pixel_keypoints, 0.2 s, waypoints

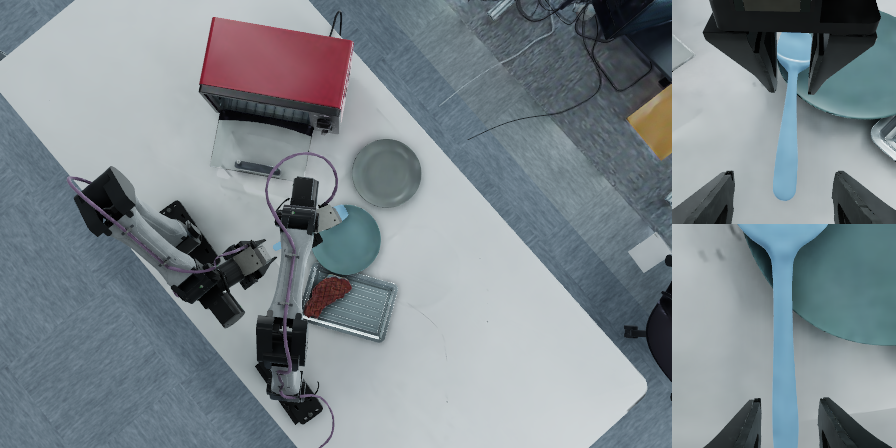R -88 22 1277, -7 12 99, 48 87 -7, 25. L -169 66 1239, 69 -43 59, 55 84 -4, 44. Camera 1358, 0 -7 -100

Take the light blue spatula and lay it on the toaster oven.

R465504510460497509470524510 L391576500437555500425526500
